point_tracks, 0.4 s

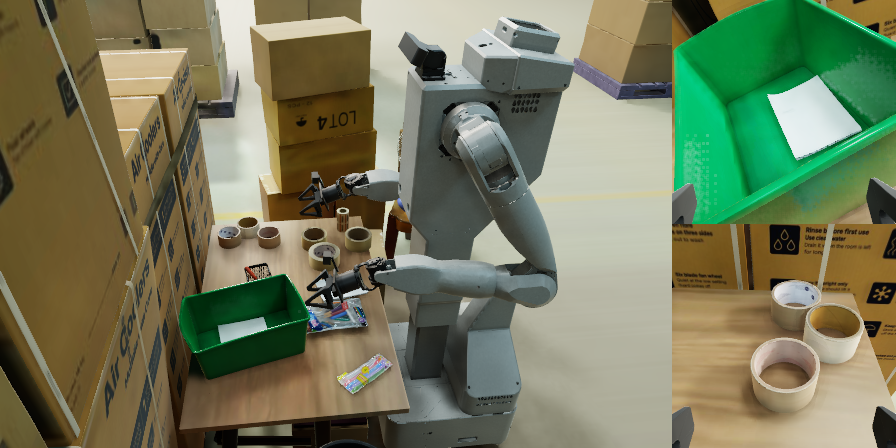R -124 -68 1868, -93 35 12, -11 -58 81, 89. L -74 204 1461, -93 34 12, 2 -30 95, 89. Camera 1161, 0 -83 -56
0: (332.5, 193.6, 1.853)
1: (303.1, 213.7, 1.824)
2: (301.4, 197.4, 1.912)
10: (349.3, 281.6, 1.446)
11: (311.3, 287.2, 1.513)
12: (308.9, 303.7, 1.409)

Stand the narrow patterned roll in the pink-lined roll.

0: (338.8, 188.9, 1.873)
1: (312.5, 211.3, 1.844)
2: (307.6, 196.4, 1.922)
10: (349.3, 281.7, 1.446)
11: (311.3, 287.3, 1.512)
12: (308.8, 303.8, 1.408)
